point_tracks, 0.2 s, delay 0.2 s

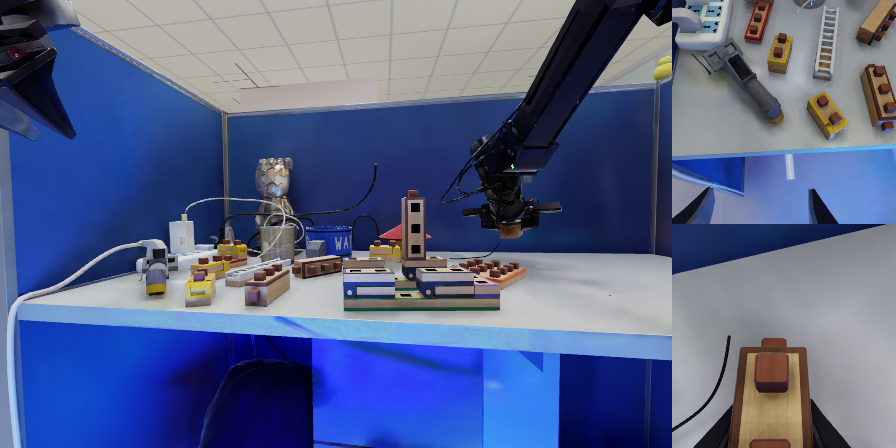R 378 10 663, 53 46 71, 81 -4 -58, 31. L -297 -98 315, 18 61 77, 97 0 -23, 45. Camera 124, -1 -100 -4
0: (504.7, 199.5, 0.578)
1: (499.2, 228.9, 0.678)
2: (526.6, 228.3, 0.648)
10: (-107.4, -13.7, 0.222)
11: (69.3, 125.7, 0.308)
12: (20.9, 130.3, 0.322)

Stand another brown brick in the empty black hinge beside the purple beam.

0: (493.7, 167.9, 0.549)
1: (490.2, 207.8, 0.642)
2: (510.1, 202.1, 0.628)
10: (-106.8, -13.6, 0.222)
11: (69.9, 125.7, 0.308)
12: (20.7, 130.3, 0.322)
